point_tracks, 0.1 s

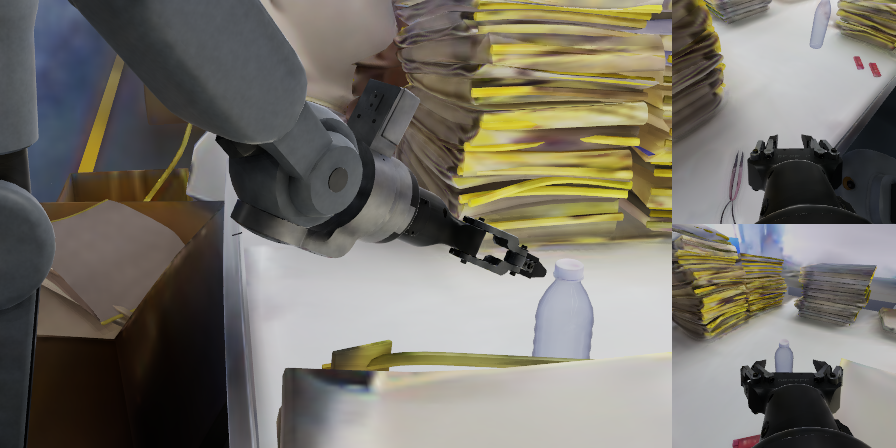R 164 31 933, 68 27 68, 62 29 -73, 89. L -62 -9 1426, 51 86 -6, -58 30 -76, 45. Camera 603, 0 -93 -37
0: (429.9, 222.4, 0.851)
1: (466.1, 238.7, 0.973)
2: (550.6, 274.5, 0.894)
10: (252.3, 148.2, 1.433)
11: (279.6, 224.6, 1.401)
12: (307.1, 211.6, 1.451)

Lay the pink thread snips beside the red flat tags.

0: (429.8, 222.7, 0.851)
1: (465.8, 238.8, 0.973)
2: (551.0, 274.9, 0.893)
10: (250.3, 133.6, 1.494)
11: (276.0, 207.5, 1.466)
12: (301.8, 195.1, 1.516)
